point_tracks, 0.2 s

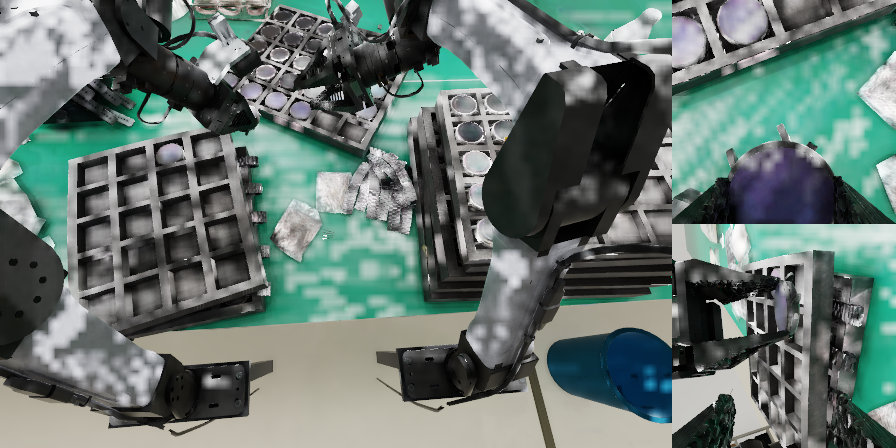R -43 -207 467, -90 24 36, 42 25 87, 49. L -160 -187 505, 41 3 91, 67 67 -33, 47. Camera 547, 3 -39 -92
0: (381.3, 59.7, 0.424)
1: (297.5, 78.6, 0.437)
2: (319.1, 106.3, 0.498)
10: (179.8, 81.8, 0.396)
11: (253.8, 125.7, 0.494)
12: (231.6, 104.4, 0.516)

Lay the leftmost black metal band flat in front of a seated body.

0: (381.1, 66.0, 0.425)
1: (301.5, 86.2, 0.461)
2: (327.4, 110.5, 0.517)
10: (159.2, 87.3, 0.389)
11: (233.3, 125.4, 0.496)
12: (207.2, 106.6, 0.510)
